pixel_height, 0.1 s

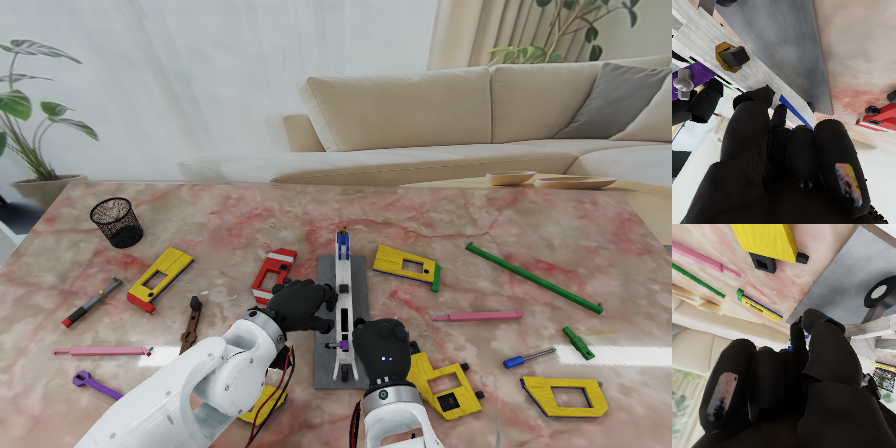R 67 617 285, -31 86 41, -24 35 -91, 7, tips 10 -147 182, 14 -151 176, -26 -133 97, -14 -131 88, 7 -125 77. L -2 608 338, 67 74 3, -3 -1 100, 18, tips -39 136 191, -32 148 182, -41 124 94, -31 126 85, -12 122 85. Camera 689, 1 73 68, 100 -1 0

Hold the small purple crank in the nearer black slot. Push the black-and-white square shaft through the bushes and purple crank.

R371345072500500500510t499500500i500499501 L332316080500501500491t502502499i500500500
